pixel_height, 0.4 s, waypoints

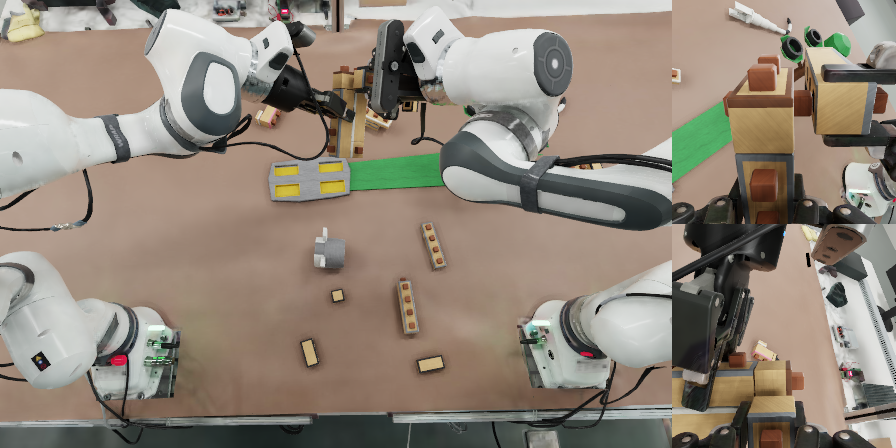R 47 593 501, -57 66 50, 7 -56 82, 32. L 7 653 466, 74 67 5, 60 -63 -49, 31. Camera 1032, -1 94 35, 100 1 0

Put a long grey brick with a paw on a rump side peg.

R363080436500500500469 L343116379500500500469
